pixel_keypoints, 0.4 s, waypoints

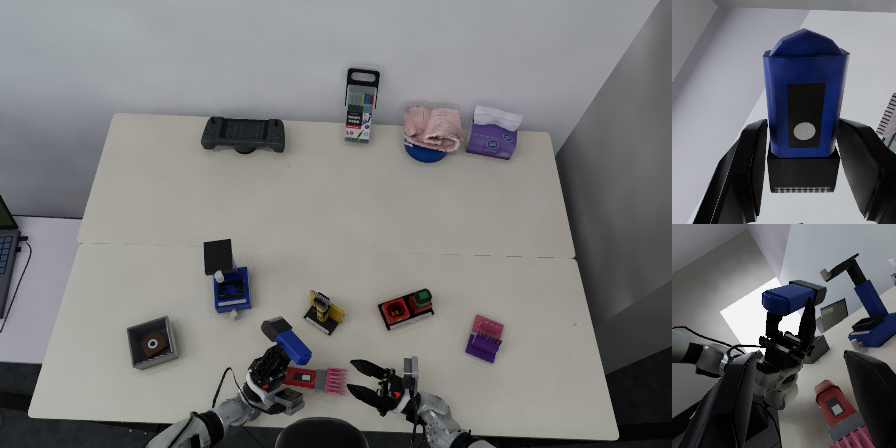R 35 283 950, -87 -46 -15, 11 -49 86, 53. L -91 223 936, 51 -78 -35, 51 -5 86, 40. Camera 1099, 1 -47 -88

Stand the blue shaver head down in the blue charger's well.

R573765500517750497520703503 L418760490433672496424673537
